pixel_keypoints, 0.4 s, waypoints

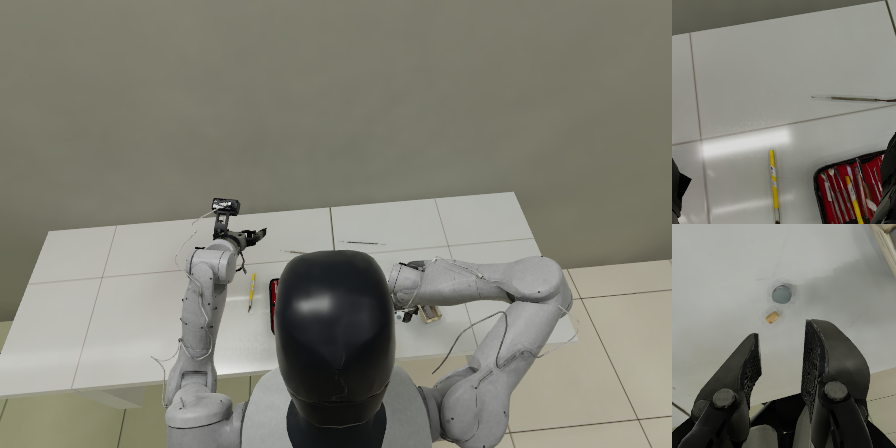R 203 277 1223, 6 50 87, 94 27 -22, 24. L -274 15 1153, 9 -35 93, 100 7 -7, 120. Camera 1234, -3 -56 -83

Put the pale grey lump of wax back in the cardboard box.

R566620537554633535570642533
